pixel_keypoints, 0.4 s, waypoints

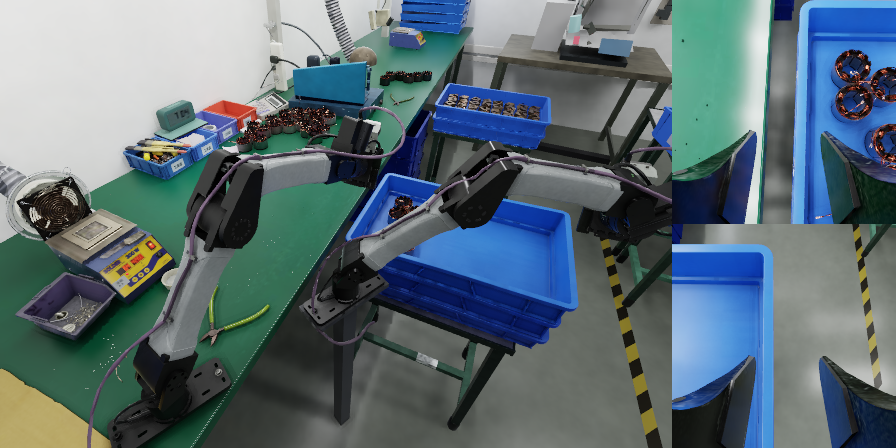R 592 3 764, 41 -16 90, 90 23 -37, 52. L 70 -125 910, 32 -18 93, 92 28 -26, 52. Camera 815, 0 -76 -65

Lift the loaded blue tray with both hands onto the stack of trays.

R769522512730504514769518516 L513449502541457500514446506
